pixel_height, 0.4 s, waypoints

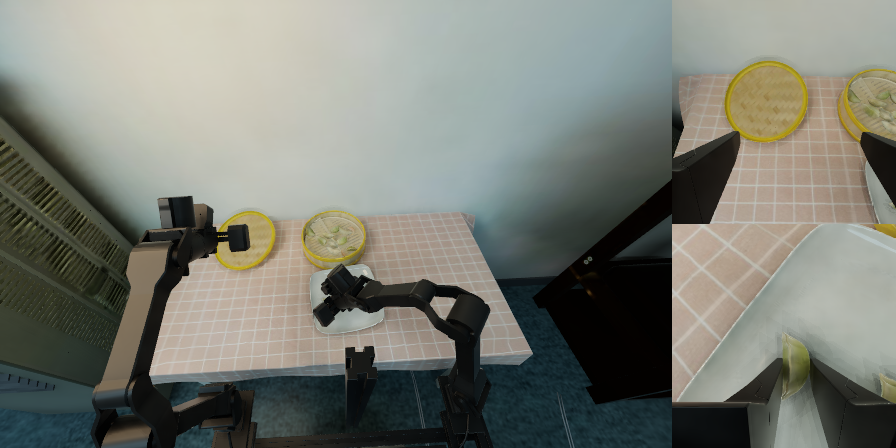R -42 823 387, -50 81 32, 69 14 71, 16. L -312 510 425, -4 66 75, 100 -2 6, 85. Camera 855, -2 74 67, 100 3 0

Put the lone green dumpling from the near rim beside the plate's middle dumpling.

R330303027500500500515 L221236345
